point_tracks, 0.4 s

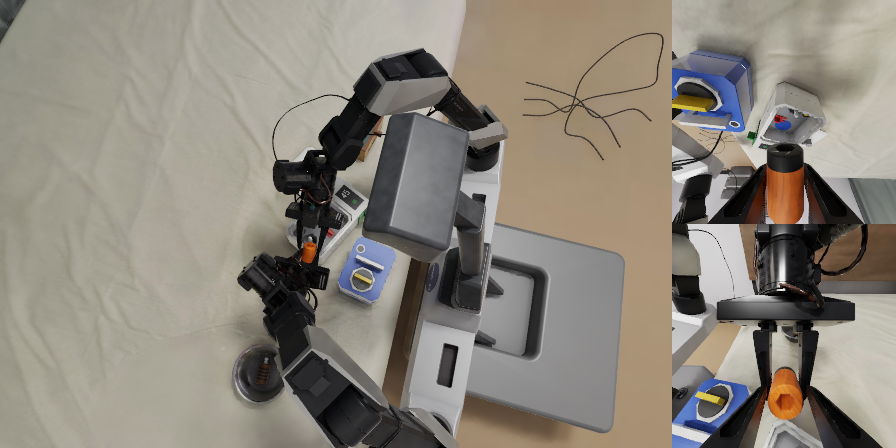R -58 48 858, -18 87 45, -97 -24 7, 37. L -61 68 872, 18 -44 88, -97 -23 8, 30. Camera 1051, 0 -29 -96
0: (318.5, 196.2, 0.803)
1: (322.1, 248.7, 0.856)
2: (297.3, 242.6, 0.860)
10: (294.0, 285.8, 0.766)
11: (298.1, 252.0, 0.874)
12: (319.6, 257.2, 0.870)

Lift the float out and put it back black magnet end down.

0: (319.1, 197.3, 0.804)
1: (319.1, 248.8, 0.857)
2: (301.8, 244.5, 0.859)
10: (294.0, 285.8, 0.766)
11: (300.6, 252.6, 0.873)
12: (317.1, 256.6, 0.870)
